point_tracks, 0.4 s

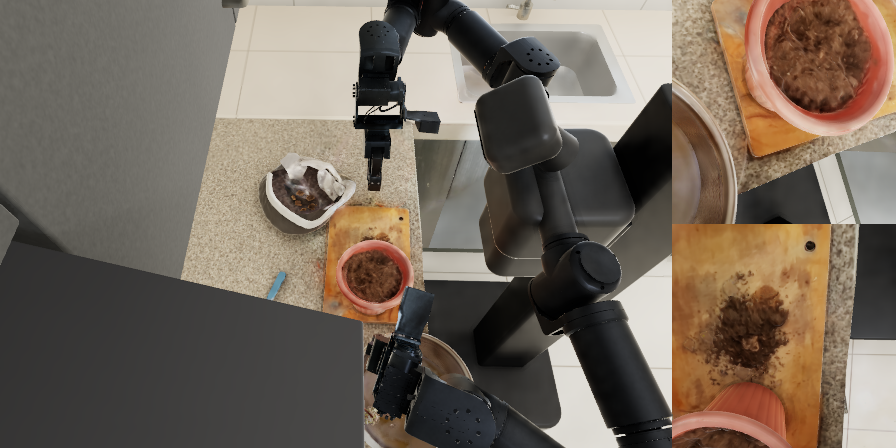R 85 -99 1044, -1 79 62, -1 62 -79, 37. L 103 229 855, 8 5 100, 95 31 -9, 36. Camera 1054, 0 -53 -85
0: (377.1, 132.4, 0.970)
1: (372.8, 173.7, 1.066)
2: (374.1, 187.4, 1.021)
10: (394.3, 363.2, 0.736)
11: (405.9, 352.0, 0.853)
12: (377.0, 341.8, 0.858)

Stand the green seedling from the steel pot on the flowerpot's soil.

0: (377.2, 132.4, 0.970)
1: (372.7, 173.6, 1.067)
2: (374.1, 187.5, 1.021)
10: (427.6, 401.1, 0.720)
11: (412.2, 366.8, 0.842)
12: (383.3, 376.2, 0.828)
